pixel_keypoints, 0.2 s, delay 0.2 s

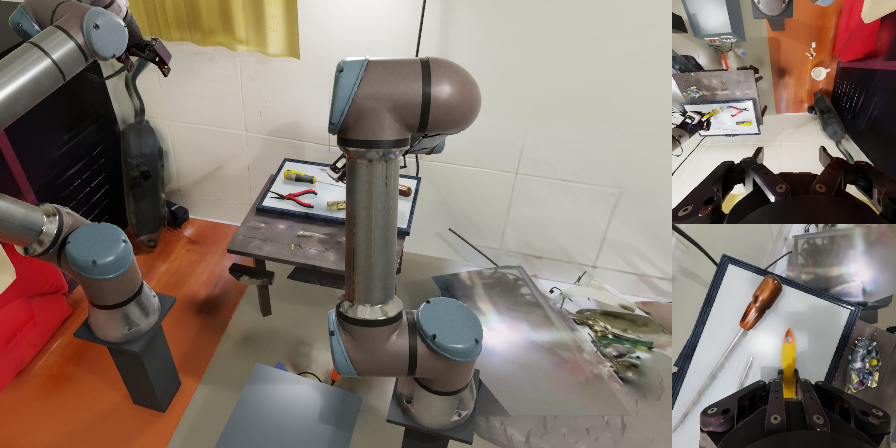R 63 -62 1447, -1 76 65, 11 65 -75, 18. L -426 -350 1193, 14 38 91, -96 -18 22, 87. Camera 938, 0 -76 -65

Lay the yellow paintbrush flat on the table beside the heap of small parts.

R524400486523452482524459491 L289217500294269501337277499
